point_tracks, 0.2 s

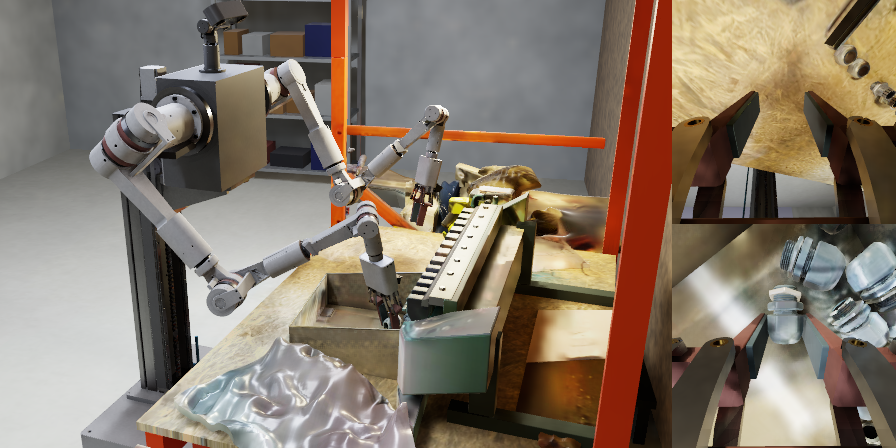R 131 240 1809, 20 85 49, 63 27 -73, 31. L 243 -12 2214, -20 97 16, 27 21 -94, 41. Camera 869, 0 -94 -34
0: (381.3, 282.4, 1.750)
1: (382.7, 318.5, 1.827)
2: (396.8, 326.1, 1.791)
10: (425.9, 180.7, 2.195)
11: (420.9, 222.0, 2.186)
12: (413.3, 217.8, 2.243)

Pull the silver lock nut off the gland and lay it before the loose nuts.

0: (380.9, 280.8, 1.748)
1: (383.6, 316.7, 1.824)
2: (395.9, 323.2, 1.793)
10: (425.7, 180.5, 2.193)
11: (421.0, 221.8, 2.184)
12: (412.8, 217.6, 2.240)
